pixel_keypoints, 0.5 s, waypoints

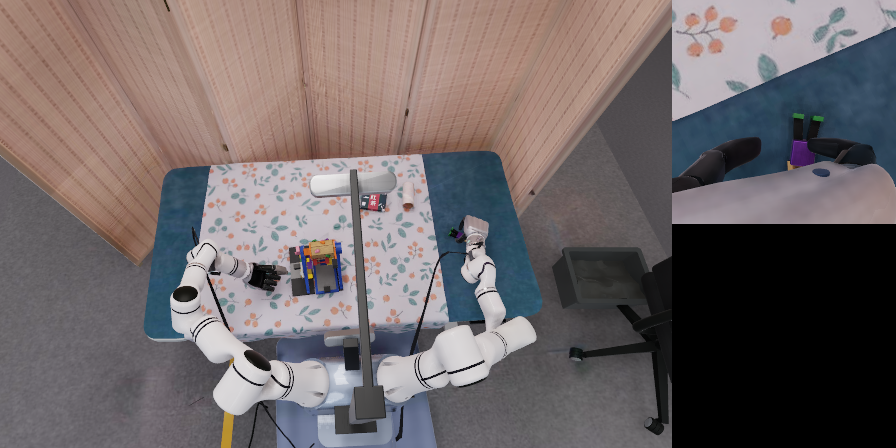R 449 37 1438, -36 28 89, 37 -84 41, 39, tips -9 94 124, -21 126 149, -26 82 95, -39 82 75, -56 86 66. L -173 161 1346, 93 -34 13, -1 36 93, 26, tips 15 94 115, 38 124 140, 39 81 90, 54 82 79, 65 87 60. Camera 1359, -2 -46 -89

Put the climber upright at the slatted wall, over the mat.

R650501507623525506630502508t500500500i500500500 L416589500450573504449567497t500500499i500499500r500500500
